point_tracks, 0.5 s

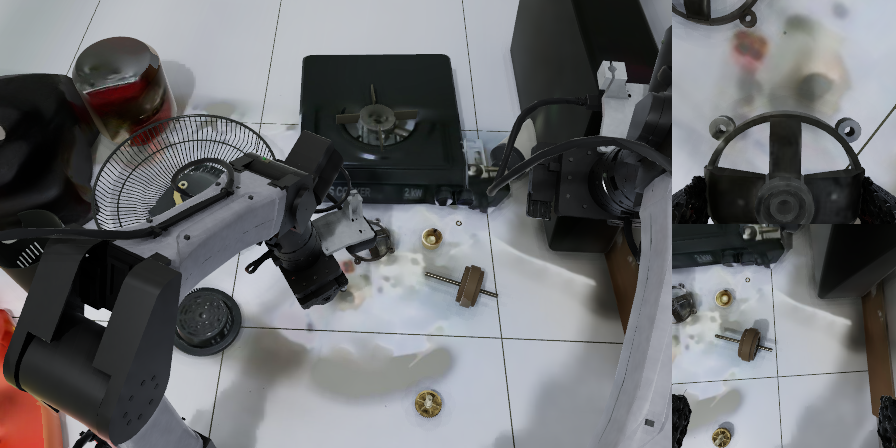R 249 -26 585, 6 10 99, 99 11 -7, 94. L -30 74 807, 17 46 87, 48 73 -48, 71. Camera 779, 0 -56 -83
0: (639.0, 177.2, 0.466)
1: (526.6, 192.0, 0.589)
2: (642.2, 204.2, 0.581)
10: (293.5, 240.0, 0.702)
11: (329.8, 303.6, 0.785)
12: (299.2, 252.5, 0.829)

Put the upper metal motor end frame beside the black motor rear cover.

0: (639.0, 177.2, 0.466)
1: (526.5, 192.0, 0.589)
2: (642.2, 204.2, 0.581)
10: (262.9, 278.9, 0.699)
11: (297.3, 331.2, 0.786)
12: (289.7, 298.6, 0.813)
